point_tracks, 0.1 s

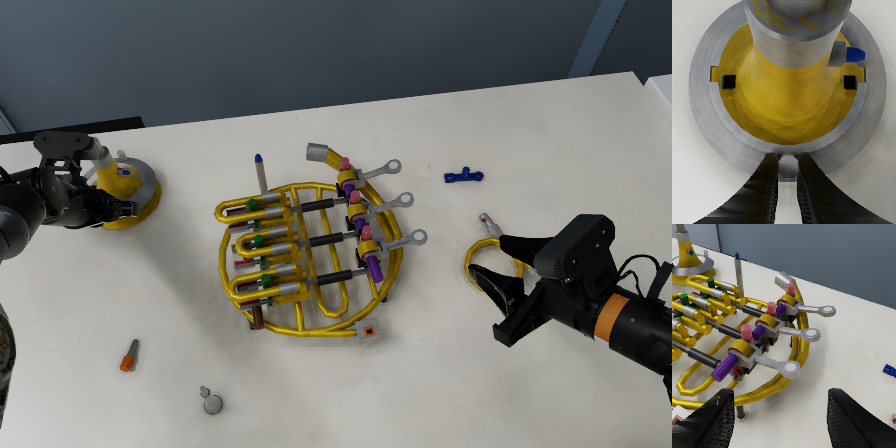R 180 41 618, -61 -33 72, 74 -56 37, 49. L -358 -21 839, 3 7 100, 100 5 -3, 11. Camera 736, 0 -55 -83
0: (597.6, 307.7, 0.532)
1: (476.0, 278.5, 0.606)
2: (515.5, 242.6, 0.631)
10: (59.2, 201.7, 0.719)
11: (110.7, 210.6, 0.838)
12: (90.9, 209.5, 0.839)

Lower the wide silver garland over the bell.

0: (597.6, 307.6, 0.532)
1: (475.7, 278.7, 0.605)
2: (515.6, 242.3, 0.631)
10: (60.9, 204.1, 0.722)
11: (108.8, 211.9, 0.842)
12: (95.9, 211.2, 0.842)
